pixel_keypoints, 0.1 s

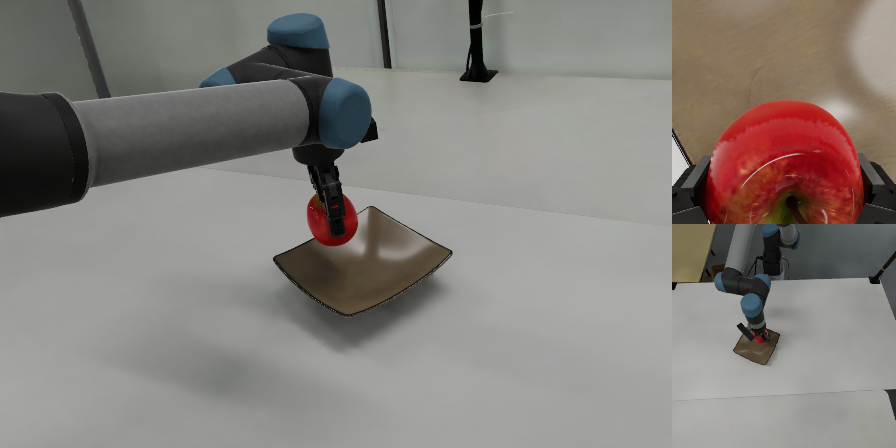R -7 -12 1133, 15 83 54, 23 50 -83, 66. Camera 735, -15 -83 -53

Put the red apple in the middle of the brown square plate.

R505389497513483483520506512
